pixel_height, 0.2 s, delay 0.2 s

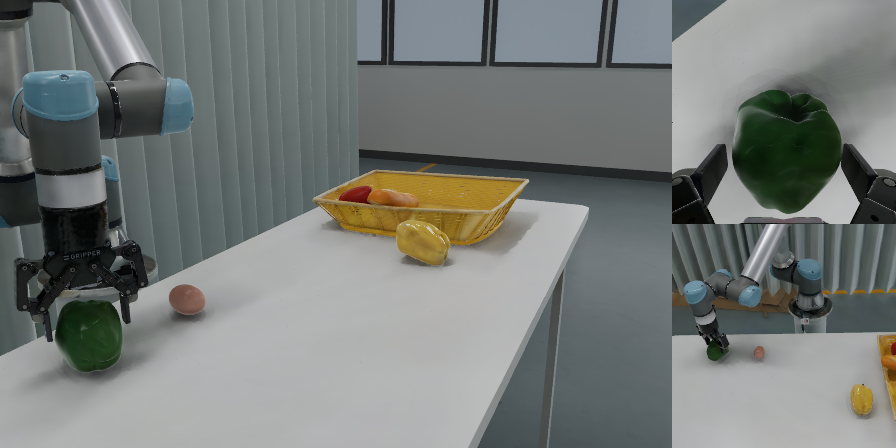R -312 348 747, 0 100 1, 85 -1 53, 89. Camera 393, 0 27 96, 100 0 0

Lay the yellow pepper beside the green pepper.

R085296092499500500500
